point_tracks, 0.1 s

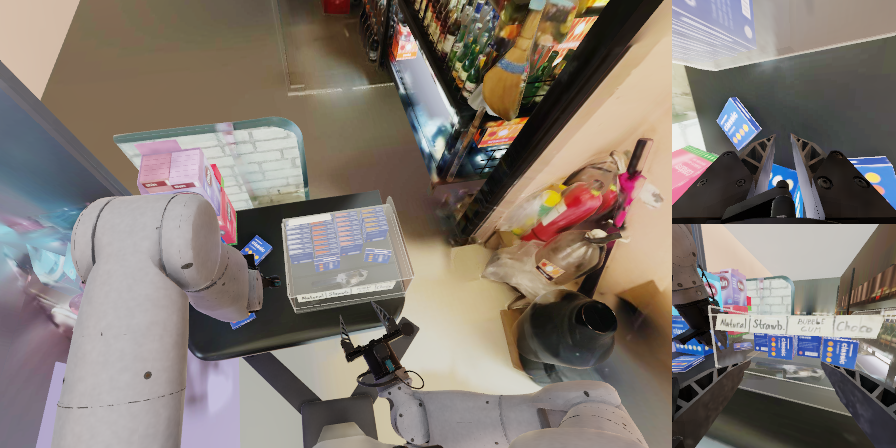R 52 213 780, -41 -80 44, 91 -36 20, 81. L -221 151 876, -9 6 99, 11 99 -5, 18. Camera 868, 0 -48 -88
0: (380.9, 360.9, 0.727)
1: (338.6, 320.7, 0.770)
2: (376.1, 303.5, 0.790)
10: (246.4, 285.5, 0.756)
11: (255.4, 286.5, 0.875)
12: (254.1, 272.6, 0.876)

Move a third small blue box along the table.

0: (380.9, 360.8, 0.727)
1: (338.4, 320.8, 0.770)
2: (376.2, 303.4, 0.790)
10: (240.8, 270.3, 0.769)
11: (247.5, 272.4, 0.887)
12: (247.2, 258.8, 0.888)
